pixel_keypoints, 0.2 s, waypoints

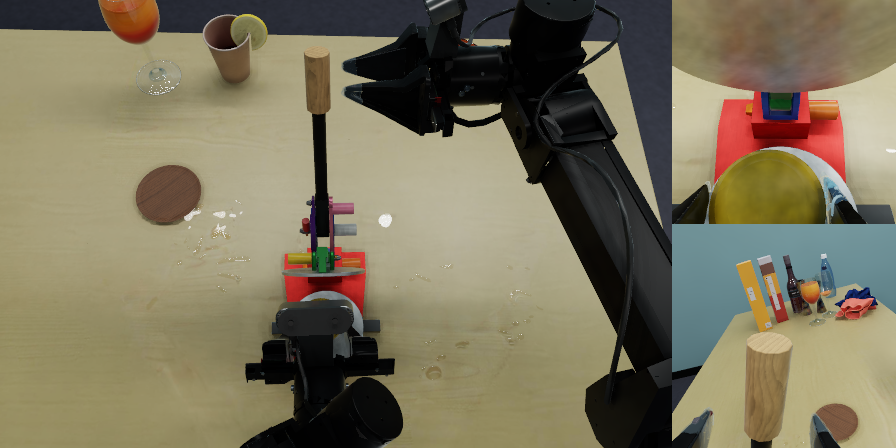R 18 -142 541, -100 2 0, -2 -70 71, 45. L -20 122 689, -2 -58 81, 100 -3 0, 57. Camera 746, 0 -42 -91

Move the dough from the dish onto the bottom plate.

R639282500520314497517259503 L489765514517645514460648513
